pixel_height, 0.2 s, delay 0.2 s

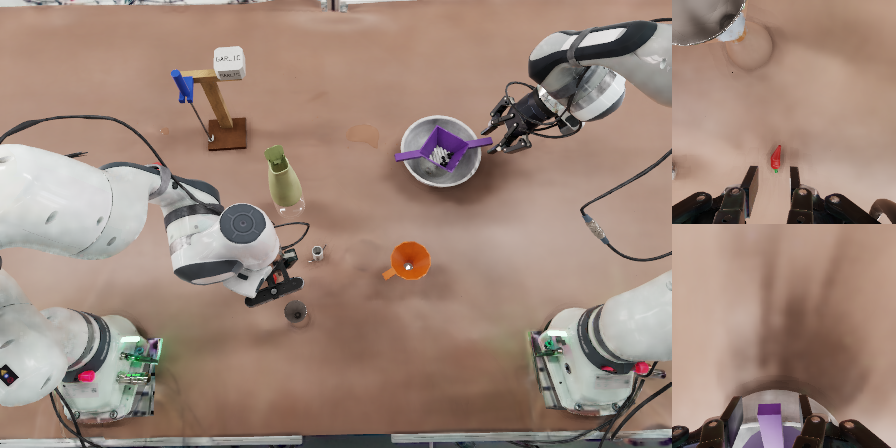R 372 973 558, -49 87 -10, 19 0 -98, 47. L -157 1009 237, 0 100 0, -93 0 -37, 26. Camera 1055, -1 94 33, 100 1 0

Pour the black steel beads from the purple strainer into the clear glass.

R490142083500500500501 L270273045500500500499
